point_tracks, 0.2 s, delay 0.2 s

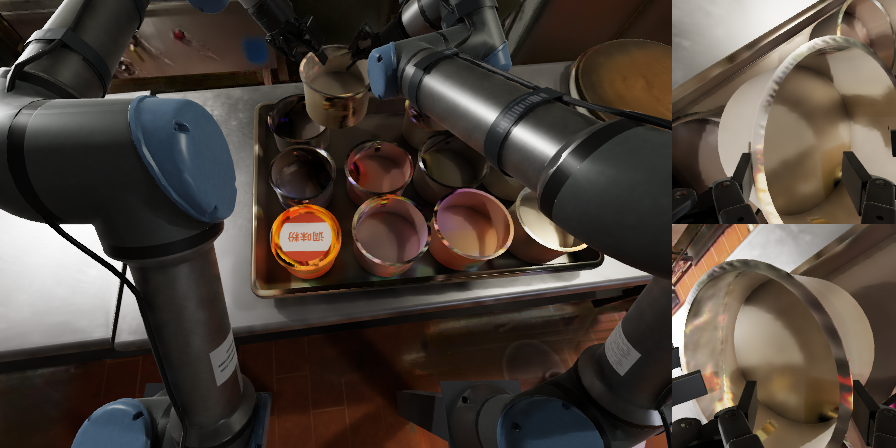R 56 -334 739, -52 15 84, 76 54 37, 63. L -51 -375 757, 56 40 72, 73 16 -66, 62. Camera 766, 0 -44 -90
0: (396.6, 43.9, 0.638)
1: (347.3, 63.4, 0.724)
2: (373.9, 89.2, 0.754)
10: (278.1, 17.8, 0.670)
11: (326.5, 59.1, 0.730)
12: (302.2, 64.9, 0.784)

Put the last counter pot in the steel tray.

0: (409.1, 41.9, 0.635)
1: (358.6, 60.8, 0.721)
2: (383.9, 87.2, 0.751)
10: (294.4, 17.1, 0.674)
11: (341.0, 59.0, 0.732)
12: (316.5, 64.1, 0.787)
